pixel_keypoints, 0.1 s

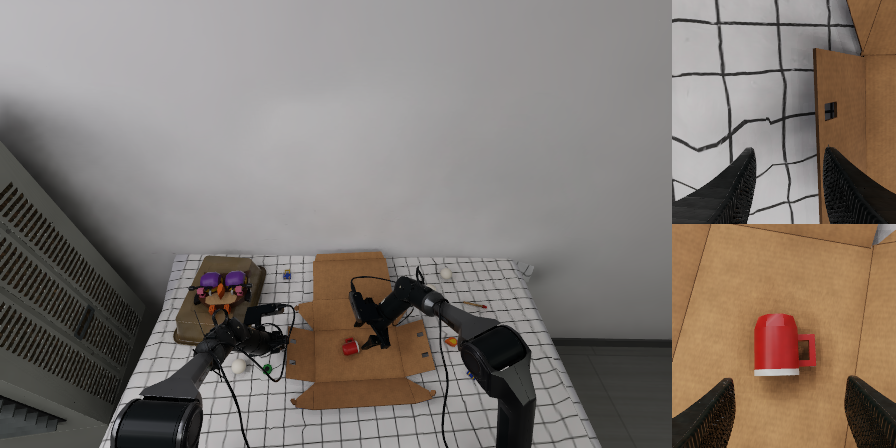R 75 317 894, -49 69 53, -27 -70 66, 60. L -169 336 863, 30 44 85, 95 -22 -23, 37. Camera 936, 0 -69 -73

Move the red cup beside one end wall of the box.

R549632499531688495521645501 L417673498450682493435686492
